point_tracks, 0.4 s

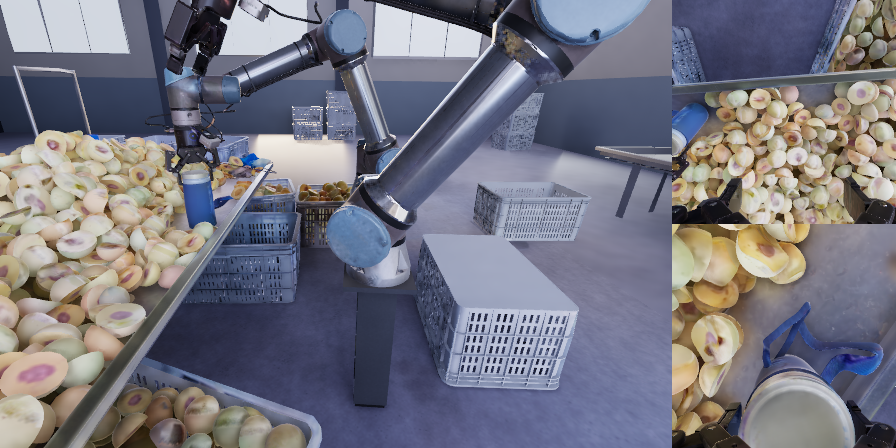R -429 -127 1005, -1 93 38, 80 -22 56, 88. L -270 -270 586, -49 79 37, -6 39 -92, 88. Camera 804, 1 -93 -38
0: (190.4, 143.2, 0.960)
1: (178.0, 185.6, 0.975)
2: (214.2, 180.3, 1.035)
10: (209.0, 4.1, 0.542)
11: (169.8, 72.2, 0.536)
12: (199.2, 74.5, 0.635)

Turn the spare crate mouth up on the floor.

0: (187.6, 125.9, 0.941)
1: (174.9, 169.4, 0.955)
2: (212.0, 165.0, 1.016)
